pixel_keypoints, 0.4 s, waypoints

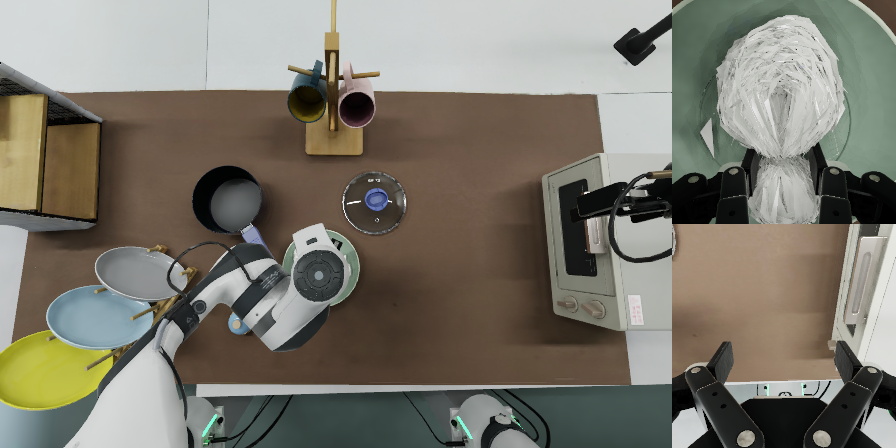R 409 -11 430, 2 25 97, 100 1 -2, 88. L -24 110 712, 0 12 99, 41 -90 11, 41. Camera 749, 0 -12 -99

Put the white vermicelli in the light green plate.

L491565500497548500488577501
